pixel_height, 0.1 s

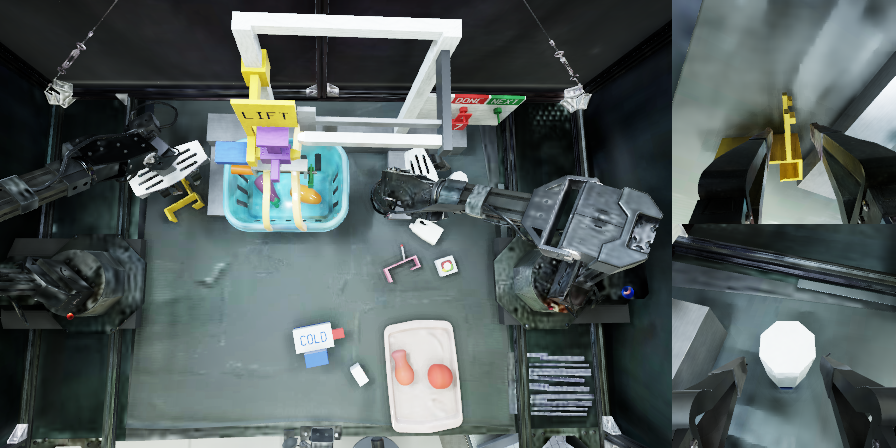R 266 831 204, 68 71 18, 25 1 -97, 58. L -293 855 206, 1 100 0, 86 -1 52, 30. Camera 899, 3 99 14, 100 -3 0

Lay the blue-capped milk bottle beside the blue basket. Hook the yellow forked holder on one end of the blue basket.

R452185060500501499501 L185185033500499501501
